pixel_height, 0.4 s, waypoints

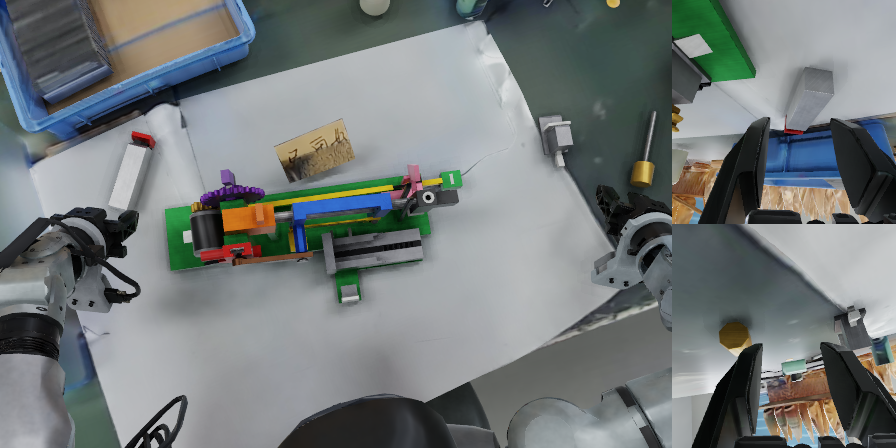R 364 779 179, 1 73 68, -96 -19 21, 38. L -275 756 147, 8 86 51, -99 4 9, 39. Camera 824, 0 98 18, 100 0 0

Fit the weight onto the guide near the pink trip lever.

R636194044499504490501 L110214061501507503501
